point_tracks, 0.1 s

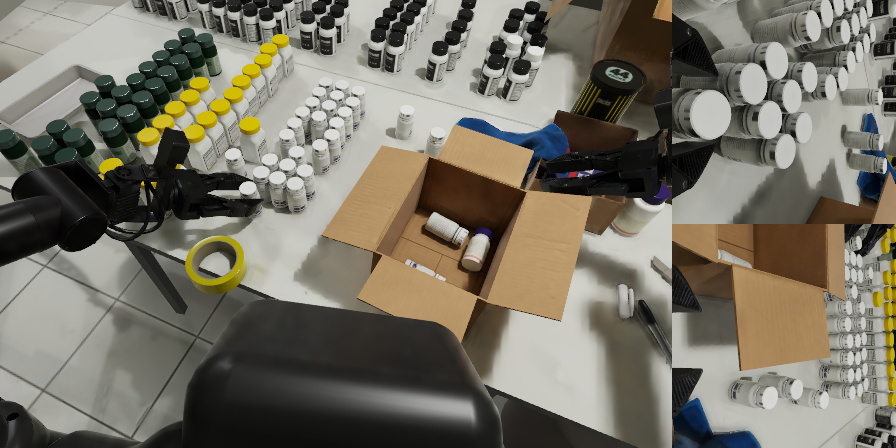R 386 -86 777, -71 1 70, 49 -71 51, 43. L -170 -60 876, 76 -4 65, 48 71 -51, 52. Camera 726, 0 -58 -81
0: (629.2, 169.4, 0.692)
1: (545.8, 187.9, 0.760)
2: (554.1, 165.1, 0.793)
10: (195.2, 194.2, 0.798)
11: (259.3, 206.8, 0.858)
12: (245.8, 182.7, 0.894)

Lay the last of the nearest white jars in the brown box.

0: (629.2, 169.4, 0.692)
1: (545.8, 187.8, 0.760)
2: (554.1, 165.1, 0.793)
10: (196.9, 194.3, 0.800)
11: (260.8, 207.2, 0.860)
12: (247.0, 182.7, 0.897)
